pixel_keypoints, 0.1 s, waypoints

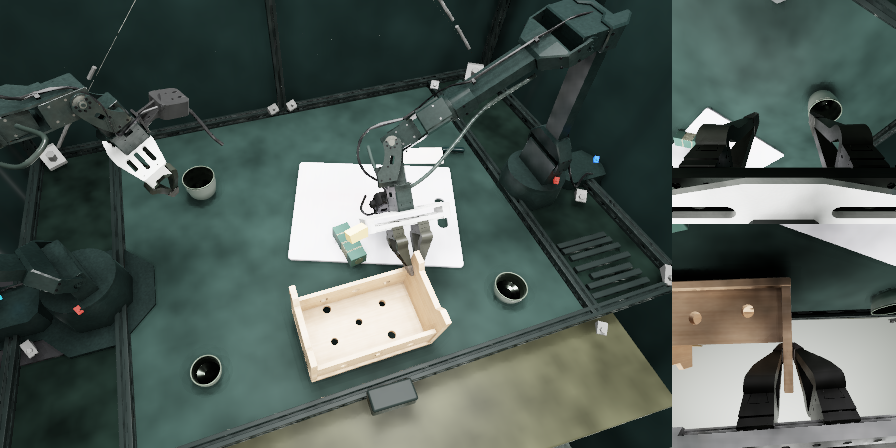R 132 71 705, 18 98 10, 96 -20 19, 10. L -297 -76 714, 19 42 89, -69 -58 42, 55. Camera 705, 1 -59 -81

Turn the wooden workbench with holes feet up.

R561462524567564526579561522 L282373499317417500340452501
